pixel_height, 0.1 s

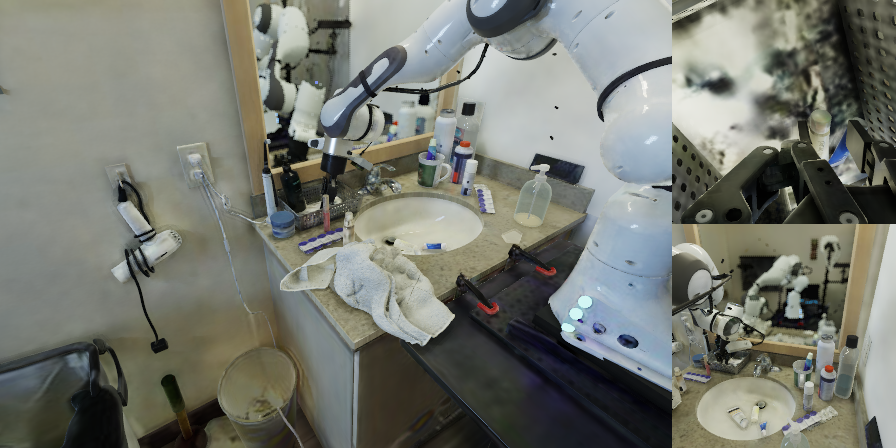R -42 483 885, -22 95 -23, 17 -19 -97, 32. Camera 512, -1 52 85, 100 1 0

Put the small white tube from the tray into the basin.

R323210021502500500499
